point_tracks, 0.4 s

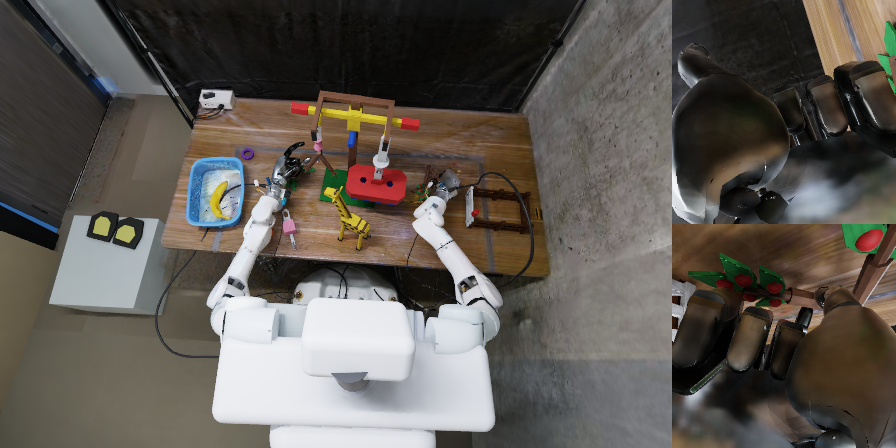R 405 -187 1373, -7 -19 98, -90 43 2, 11, tips -23 -151 235, -24 -170 236, -7 -144 142, 13 -145 137, 32 -150 128. L -107 -259 1288, 91 -40 -4, -25 -65 72, 95, tips -45 118 232, -49 229 232, -12 152 144, 5 158 133, 24 163 123. Camera 1254, 0 -36 -93
0: (449.1, 179.0, 1.256)
1: (441.0, 175.6, 1.373)
2: (433.8, 178.9, 1.374)
3: (-0.023, -0.151, 0.235)
4: (-0.024, -0.170, 0.236)
5: (-0.007, -0.144, 0.142)
6: (0.013, -0.145, 0.137)
7: (0.032, -0.150, 0.128)
10: (278.3, 167.9, 1.293)
11: (304.5, 147.4, 1.329)
12: (310.4, 162.8, 1.246)
13: (-0.045, 0.118, 0.232)
14: (-0.049, 0.229, 0.232)
15: (-0.012, 0.152, 0.144)
16: (0.005, 0.158, 0.133)
17: (0.024, 0.163, 0.123)

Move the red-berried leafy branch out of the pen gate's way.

0: (443.8, 163.0, 1.279)
1: (432.4, 161.6, 1.396)
2: (428.4, 164.3, 1.396)
4: (-0.024, -0.170, 0.237)
